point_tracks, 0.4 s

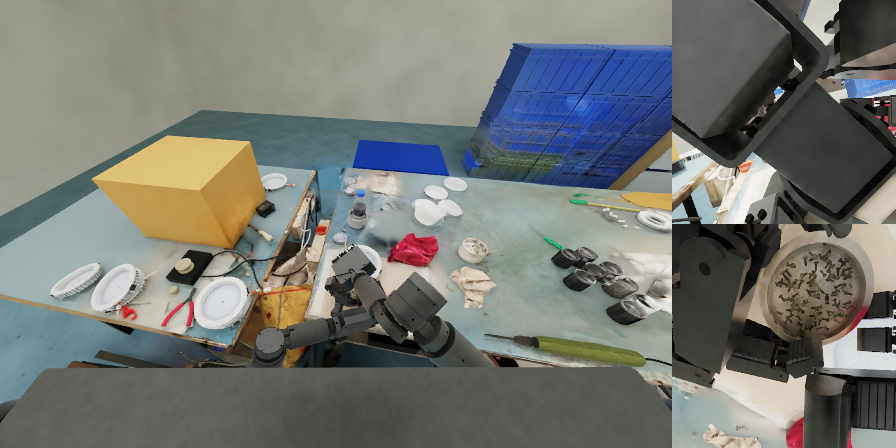R 61 193 663, 31 78 55, -16 61 -78, 85, tips -59 -45 148, -84 -142 146, -59 -159 143, -6 -90 64. L 59 200 661, -27 -52 81, 94 -33 11, 52, tips -57 82 129, -75 157 130, -39 153 127, -11 105 33. Base. Camera 699, 0 -71 -71
0: (344.7, 260.0, 0.598)
1: (357.3, 273.3, 0.704)
2: (354.3, 301.9, 0.622)
3: (-0.059, -0.045, 0.148)
4: (-0.084, -0.142, 0.146)
5: (-0.059, -0.159, 0.143)
6: (-0.006, -0.090, 0.064)
10: (370.9, 324.2, 0.564)
11: (366.0, 284.9, 0.665)
12: (344.1, 293.4, 0.657)
13: (-0.057, 0.082, 0.129)
14: (-0.075, 0.157, 0.130)
15: (-0.039, 0.153, 0.127)
16: (-0.011, 0.105, 0.033)
base: (0.000, 0.000, 0.000)

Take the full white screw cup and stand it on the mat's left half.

0: (344.7, 259.9, 0.598)
1: (357.5, 271.3, 0.710)
2: (354.0, 304.4, 0.616)
3: (-0.059, -0.040, 0.149)
4: (-0.089, -0.149, 0.147)
5: (-0.064, -0.168, 0.144)
10: (370.9, 324.3, 0.564)
11: (365.2, 285.4, 0.665)
12: (345.0, 293.2, 0.658)
13: (-0.056, 0.083, 0.128)
15: (-0.037, 0.149, 0.126)
16: (-0.011, 0.105, 0.032)
base: (0.000, 0.000, 0.001)
